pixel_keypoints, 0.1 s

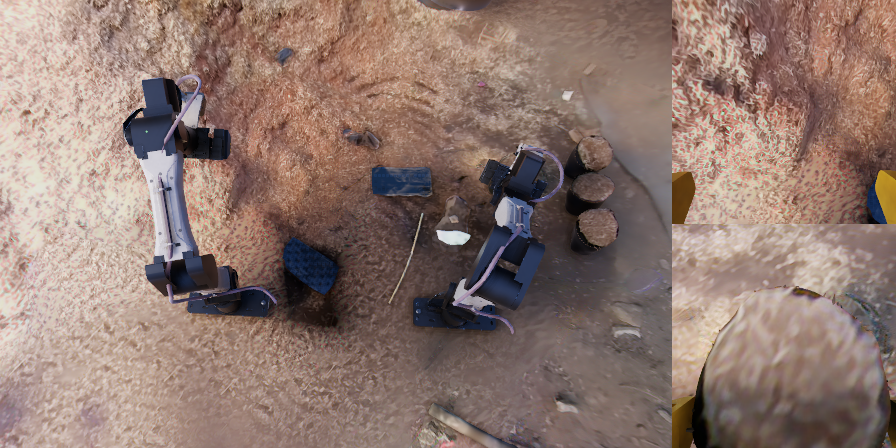R 452 -121 1257, 32 -33 89, 90 41 -17, 94. L -296 -173 1058, 4 -10 99, 100 6 -4, 94. Camera 1227, 0 -37 -93

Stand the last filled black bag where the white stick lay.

R674449522651419522696447521 L343374500389382500337378500
